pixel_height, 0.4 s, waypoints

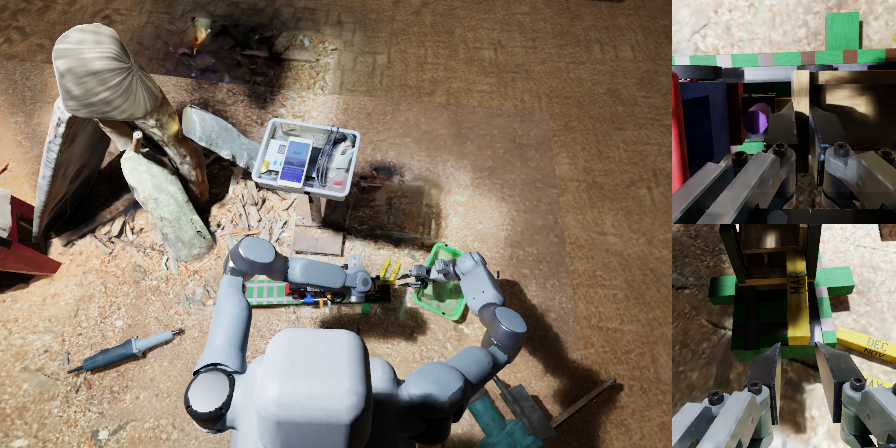R 246 1468 387, -73 68 -2, 1 3 100, 24. L 63 1446 377, 0 97 24, 100 0 0, 8. Camera 1568, 0 92 40, 100 0 0

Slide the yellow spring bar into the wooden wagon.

R401282094501501514499 L352283122500500500492
